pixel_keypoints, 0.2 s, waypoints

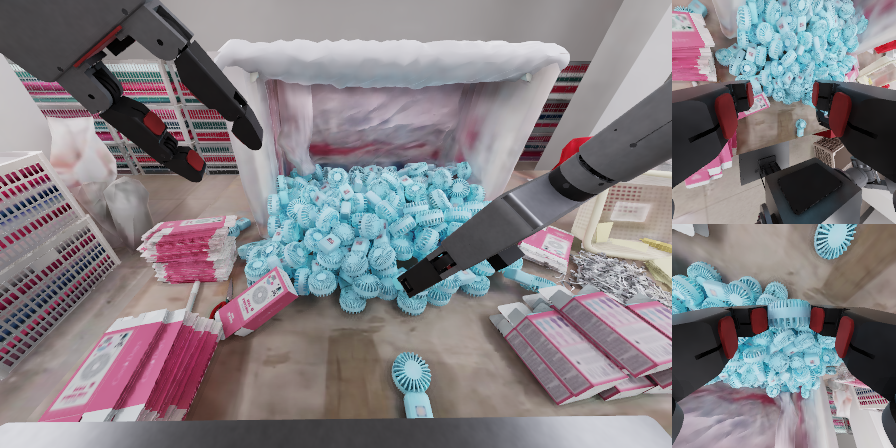R 198 105 483, -17 51 84, -87 32 -37, 44. L -193 -121 390, 42 52 75, 90 -32 -28, 106. Base. Head 0 35. Camera 556, 0 -81 -58

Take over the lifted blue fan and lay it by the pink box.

R622548505592578493577596488 L317293500417371500361416500 B500500500 E500499
